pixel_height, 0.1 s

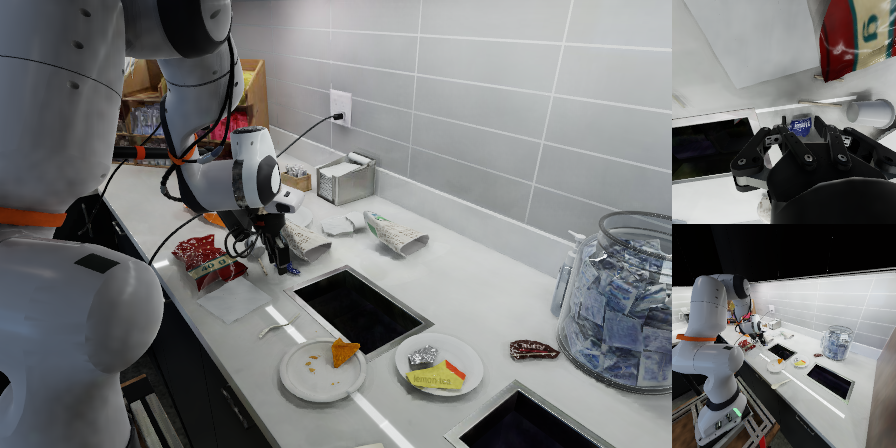R -140 555 904, 9 99 11, -47 -5 88, 53. Camera 574, 0 44 90, 100 0 0

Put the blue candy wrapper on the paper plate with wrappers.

R278265016502500500501
